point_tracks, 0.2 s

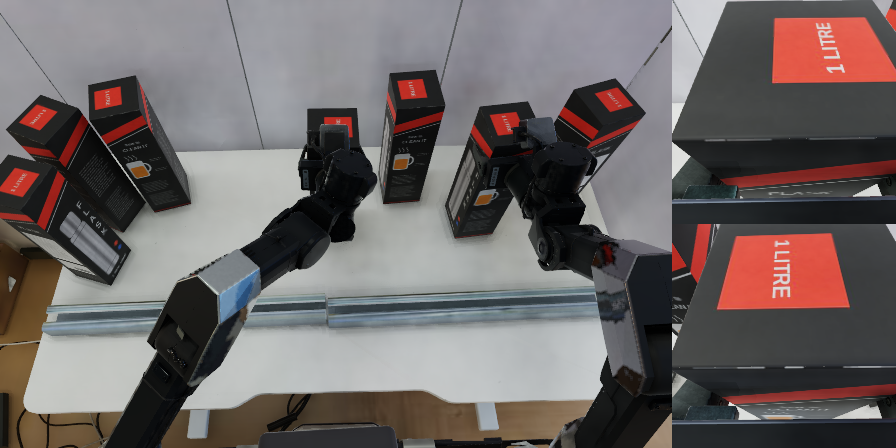R 288 -136 790, -13 -68 73, 99 -13 5, 84. L -6 -129 794, -3 -69 72, 100 -2 3, 84. Camera 891, -1 -49 -87
0: (532.5, 188.6, 0.703)
1: (472.7, 149.5, 0.788)
2: (531.1, 142.2, 0.793)
10: (334.7, 194.6, 0.707)
11: (362.4, 149.7, 0.795)
12: (302.7, 150.5, 0.793)

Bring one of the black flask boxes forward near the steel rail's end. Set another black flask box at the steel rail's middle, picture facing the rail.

0: (534.7, 185.1, 0.695)
1: (476.4, 144.0, 0.777)
2: (531.8, 137.1, 0.782)
10: (334.3, 191.3, 0.698)
11: (360.5, 144.2, 0.783)
12: (304.0, 145.8, 0.781)
